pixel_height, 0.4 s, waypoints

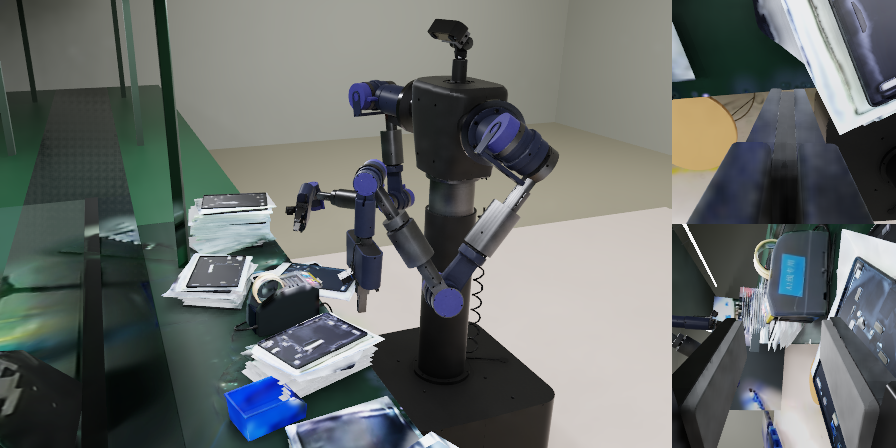R -136 773 2121, -14 14 -98, -14 98 16, 32. L 61 712 1379, -2 100 3, -26 -3 97, 0. Camera 930, 0 34 94, 100 0 0

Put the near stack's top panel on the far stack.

R334254067482503492499 L361306217501501500500
